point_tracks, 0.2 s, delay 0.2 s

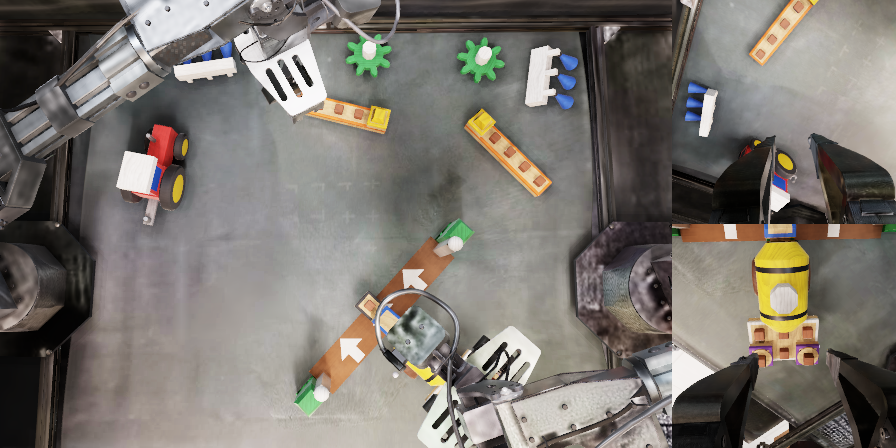R 152 187 661, 3 12 99, 68 -73 7, 52. L -68 -166 649, 2 12 99, 50 86 -11, 27. Camera 861, -1 -12 -99
0: (487.1, 398.6, 0.542)
1: (442.4, 402.2, 0.658)
2: (482.3, 357.2, 0.663)
10: (262.7, 38.0, 0.530)
11: (288.1, 100.3, 0.647)
12: (268.9, 67.7, 0.652)

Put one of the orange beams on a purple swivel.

0: (490.4, 344.9, 0.536)
1: (443.5, 358.4, 0.652)
2: (484.4, 313.1, 0.658)
10: (262.6, 38.2, 0.530)
11: (288.4, 100.8, 0.646)
12: (268.7, 67.5, 0.652)
